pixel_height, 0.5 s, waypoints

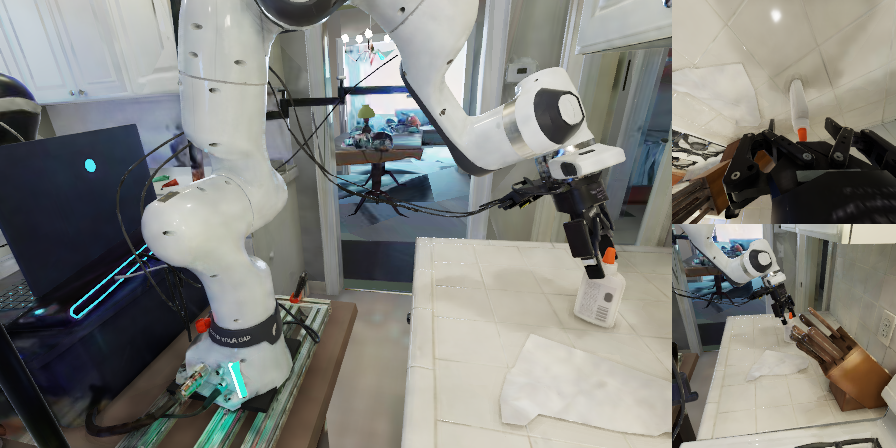R 437 312 492, 27 90 -34, 75 3 66, 88. Camera 417, -3 37 93, 100 7 0

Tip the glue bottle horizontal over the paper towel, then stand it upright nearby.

R604284079503498498500
